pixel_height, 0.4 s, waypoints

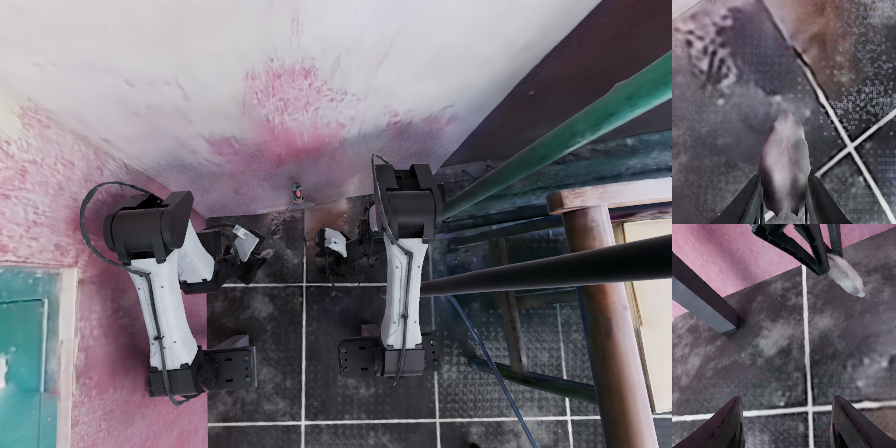R -10 939 47, -83 48 -26, -4 43 90, 45. L -177 988 63, 49 83 25, 80 -32 -52, 23. Camera 1132, 3 99 16, 100 -3 0

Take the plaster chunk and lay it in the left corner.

R320263193500500500501 L243243112514434526498
